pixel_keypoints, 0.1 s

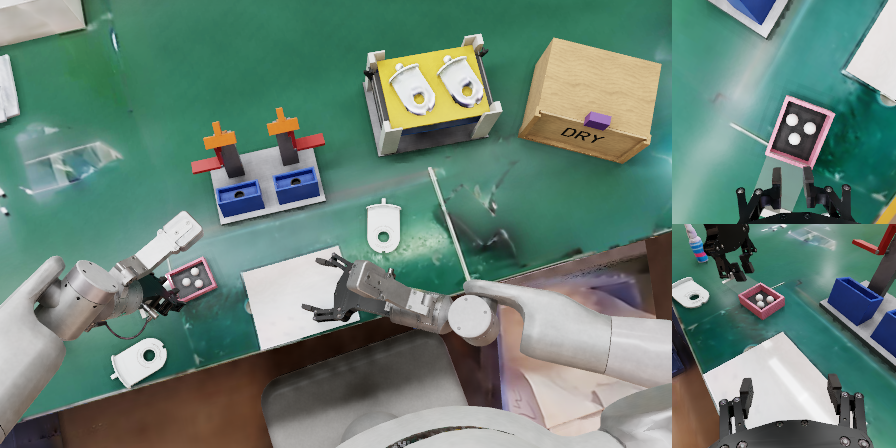R -28 99 962, -88 -15 45, 28 -93 23, 70. L -278 104 977, 14 4 99, 74 66 -13, 20. Camera 1036, 0 -23 -97

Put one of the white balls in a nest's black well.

R551612497474630496491546497 L301593503344609501327576503
